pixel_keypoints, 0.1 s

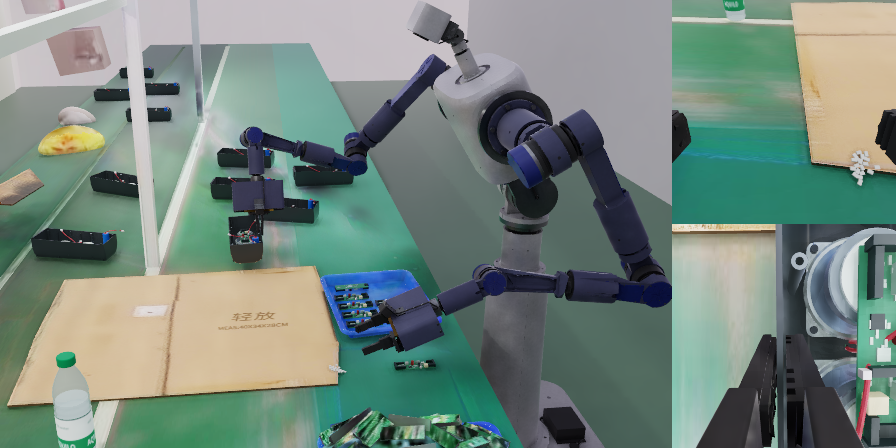R -224 21 2223, 6 100 1, -99 6 -14, 4. L 59 231 1527, -92 40 3, -13 -36 93, 82. Camera 870, 0 -94 -34

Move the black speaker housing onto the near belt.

R420447520425506519420507520 L583635500525652500533689500
